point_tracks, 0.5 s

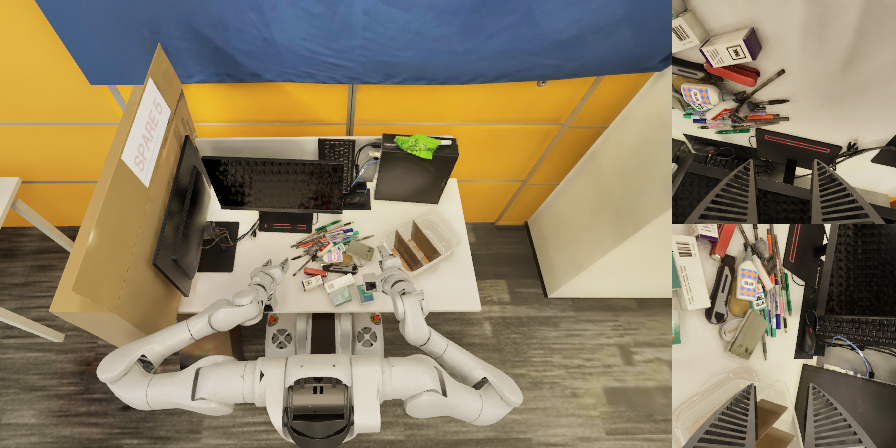R 155 107 1367, -11 -32 94, -14 -93 -34, 48. L -204 134 1410, 11 -29 95, -98 13 16, 54. Camera 1473, 1 -49 -87
0: (389.4, 270.4, 1.254)
1: (382.1, 264.1, 1.379)
2: (380.0, 246.2, 1.356)
10: (269.2, 275.8, 1.295)
11: (268.6, 263.0, 1.415)
12: (288.5, 260.7, 1.404)

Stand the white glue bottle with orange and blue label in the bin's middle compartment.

0: (386.6, 261.1, 1.262)
1: (381.6, 255.8, 1.385)
2: (374.7, 242.4, 1.370)
10: (279.0, 265.9, 1.306)
11: (279.6, 254.0, 1.427)
12: (299.1, 259.0, 1.418)
